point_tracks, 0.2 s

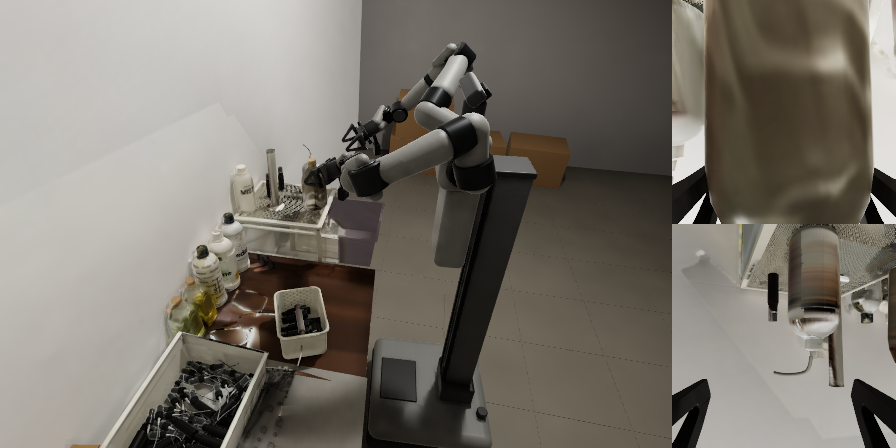R 42 -312 1587, -84 50 19, 15 56 -81, 89. L -80 -163 1428, -74 20 64, -50 48 -72, 76. Camera 982, 0 -83 -56
0: (372.9, 127.4, 1.563)
1: (344.3, 138.9, 1.631)
2: (349.1, 150.0, 1.543)
10: (338.5, 167.9, 1.351)
11: (305.7, 183.1, 1.393)
12: (320.4, 172.4, 1.462)

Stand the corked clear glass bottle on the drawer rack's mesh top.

0: (372.9, 127.4, 1.564)
1: (344.3, 138.8, 1.632)
2: (349.1, 150.1, 1.542)
10: (335.3, 168.0, 1.365)
11: (306.2, 179.3, 1.426)
12: (315.1, 173.3, 1.464)
